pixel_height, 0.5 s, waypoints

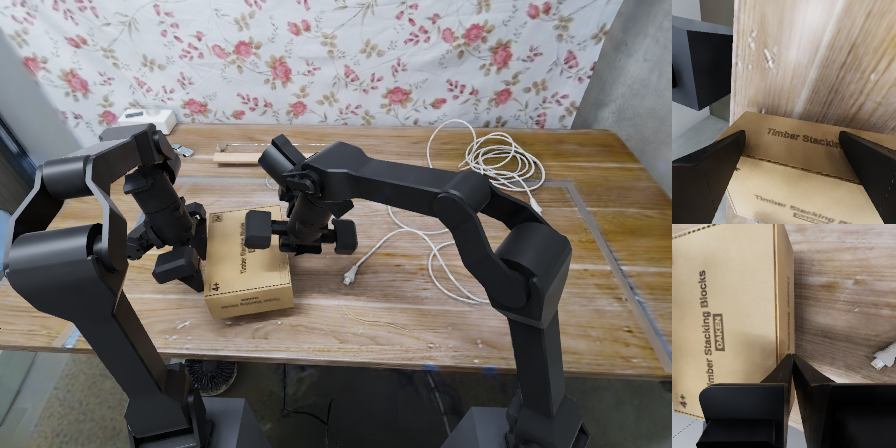R -84 530 429, -33 93 18, 94 30 16, 0. L -246 539 399, 23 95 -19, -21 24 95, 85. Camera 627, -1 73 69, 100 1 0

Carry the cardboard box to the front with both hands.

R279266093500514502501 L191273083500515499501
